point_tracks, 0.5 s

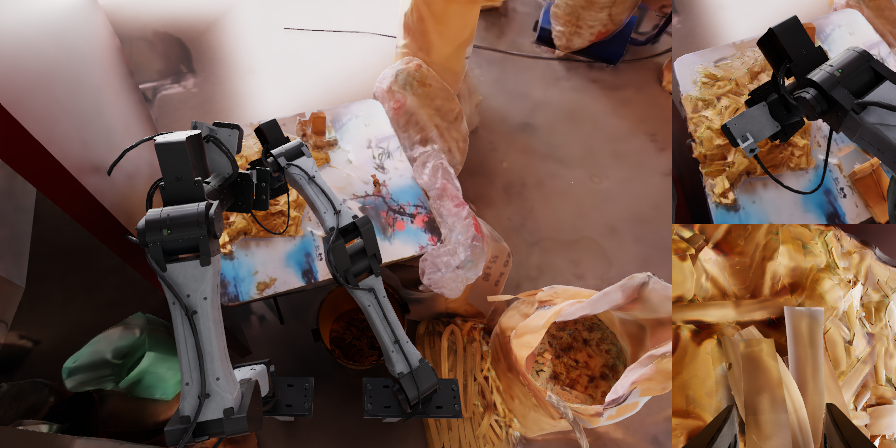R -205 -92 1056, -55 23 80, -45 -89 -5, 40. L -171 -83 702, 8 -37 92, 99 10 -5, 98. Camera 974, 0 -48 -88
0: (276.3, 172.4, 0.960)
1: (261.1, 198.6, 1.057)
2: (250.4, 177.4, 1.054)
10: (209.4, 197.6, 0.591)
11: (269.5, 178.6, 0.699)
12: (201.4, 172.2, 0.705)

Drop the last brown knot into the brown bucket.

0: (311.3, 154.2, 0.937)
1: (291.8, 179.1, 1.038)
2: (293.2, 156.0, 1.048)
10: (209.3, 197.6, 0.591)
11: (269.4, 178.6, 0.699)
12: (201.3, 172.2, 0.705)
